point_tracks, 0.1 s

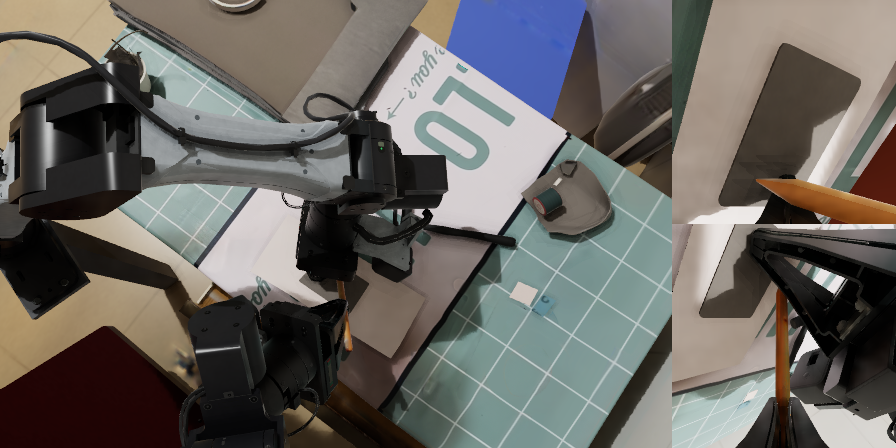R 1 96 723, 50 -43 75, -9 -89 -45, 7. L -21 59 807, -17 60 78, -8 78 -62, 0. Camera 822, 0 -16 -99
0: (273.6, 377.5, 0.633)
1: (337.7, 321.5, 0.729)
2: (335.6, 301.3, 0.717)
10: (335.5, 212.1, 0.713)
11: (317.8, 279.4, 0.800)
12: (319.3, 265.8, 0.813)

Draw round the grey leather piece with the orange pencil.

0: (276.1, 378.4, 0.634)
1: (338.8, 319.1, 0.729)
2: (337.2, 304.0, 0.720)
10: (335.2, 211.2, 0.721)
11: (316.7, 275.9, 0.810)
12: (318.1, 262.3, 0.822)
